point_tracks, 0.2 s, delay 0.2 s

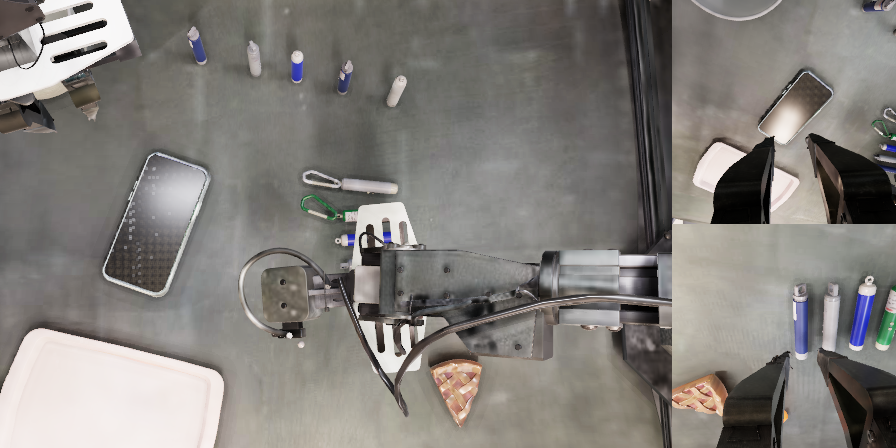R 56 65 658, 3 12 99, -7 -99 12, 19. L -219 -90 507, -9 16 98, 92 -36 14, 25. Camera 701, 7 -16 -98
0: (396.1, 282.9, 0.539)
1: (390.3, 304.4, 0.656)
2: (387.3, 267.8, 0.660)
10: (2.0, 49.0, 0.389)
11: (93.3, 103.9, 0.510)
12: (38.6, 122.4, 0.504)

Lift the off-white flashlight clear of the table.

0: (454.4, 250.4, 0.528)
1: (397.8, 275.1, 0.640)
2: (399.2, 238.1, 0.644)
10: (2.1, 49.2, 0.389)
11: (94.0, 103.9, 0.510)
12: (38.1, 122.8, 0.503)
